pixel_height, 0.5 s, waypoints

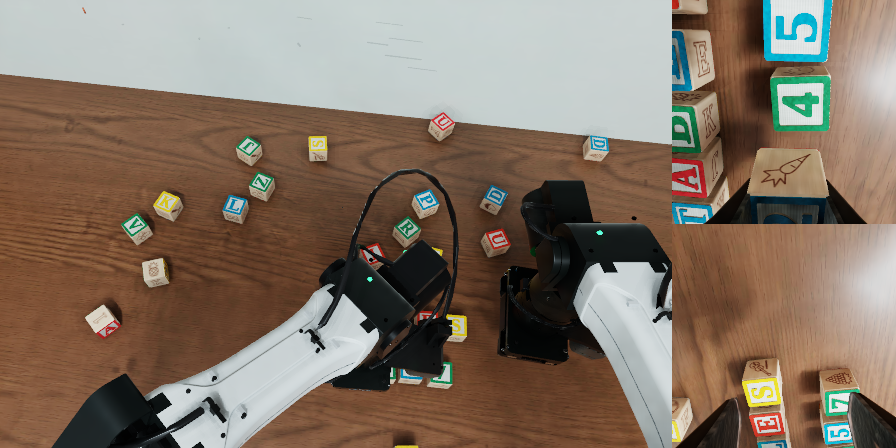R 238 667 196, -1 100 2, -17 2 -99, 50. L 52 712 176, 5 100 6, -7 6 -100, 29. Camera 777, 2 89 46, 100 -3 0

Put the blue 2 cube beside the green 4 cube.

R512333110500500500499 L358365035495500505490
